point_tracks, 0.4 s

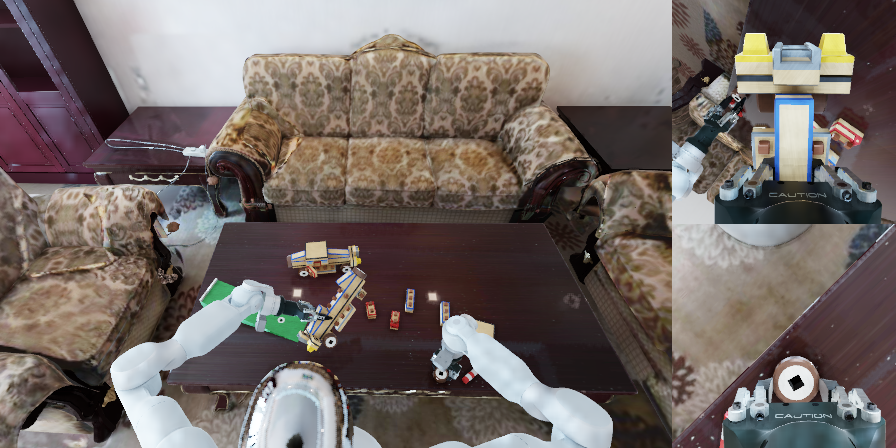R 374 532 1213, 3 70 71, -69 -50 52, 51. L -27 324 1203, 89 27 35, -30 -21 93, 31. Camera 1262, -3 -70 -71
0: (448.1, 359.3, 1.128)
1: (449.9, 381.0, 1.194)
2: (432.8, 366.4, 1.232)
10: (296.4, 309.5, 1.160)
11: (326.3, 312.6, 1.226)
12: (330.4, 319.2, 1.179)

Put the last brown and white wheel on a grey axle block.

0: (440.4, 352.1, 1.097)
1: (434.2, 365.5, 1.187)
2: (427.4, 358.6, 1.200)
10: (296.5, 309.5, 1.160)
11: (327.5, 314.5, 1.212)
12: (329.1, 317.1, 1.193)
